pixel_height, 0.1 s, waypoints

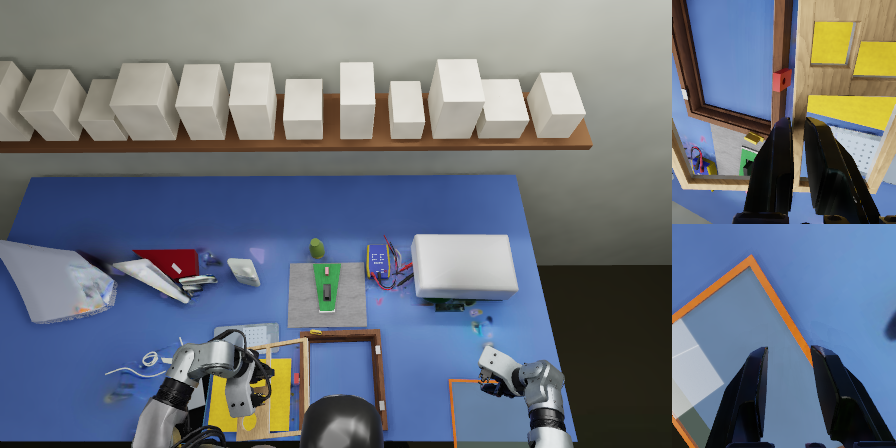R 342 1059 140, -37 93 7, 56 16 81, 28. L -154 954 143, 36 93 -4, -93 36 -7, 8. Camera 1095, -1 89 46, 100 1 0

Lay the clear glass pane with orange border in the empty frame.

R488383035499500499499 L266377140498501500492
